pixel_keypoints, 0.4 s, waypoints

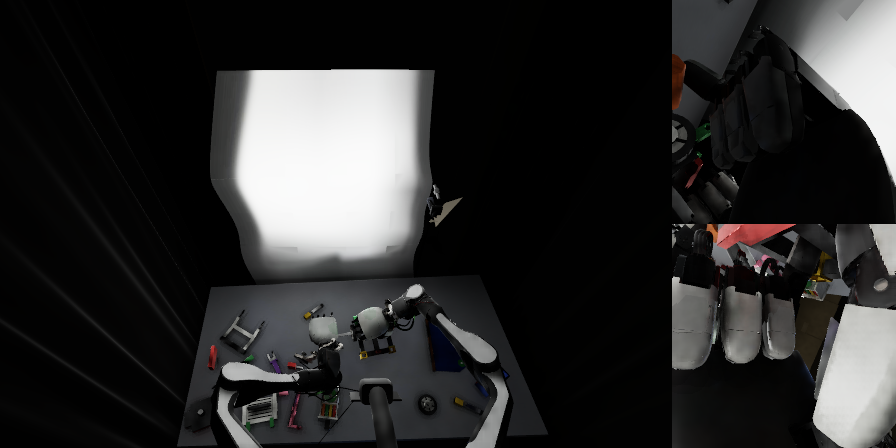R 136 400 1142, 7 85 52, 98 -15 12, 15, tips 32 94 73, 33 53 78, 25 75 10, 40 75 -2, 55 74 -17. L -25 411 1165, 52 29 80, -22 -86 46, 19, tips 35 -96 68, 35 -50 70, 16 -73 11, 30 -72 -4, 44 -72 -18. Camera 1193, -2 -71 -71

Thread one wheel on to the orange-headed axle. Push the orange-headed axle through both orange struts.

R538632500535668501541667499t500500500i500500500 L476668498494664495495672503t500500500
